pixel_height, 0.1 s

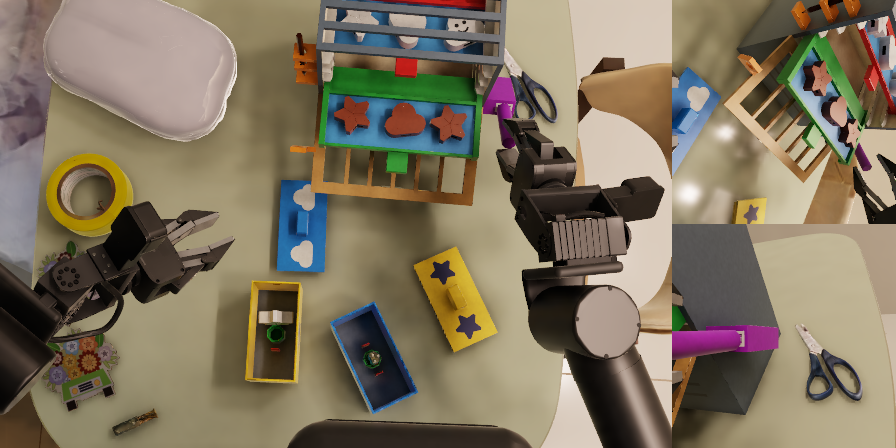R 230 989 337, -20 63 75, -6 76 -65, 40. L -152 965 207, 69 57 45, 55 0 -84, 29. Camera 1168, 0 97 22, 100 0 0

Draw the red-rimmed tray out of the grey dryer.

R505149194504494485513 L214234203500500500501
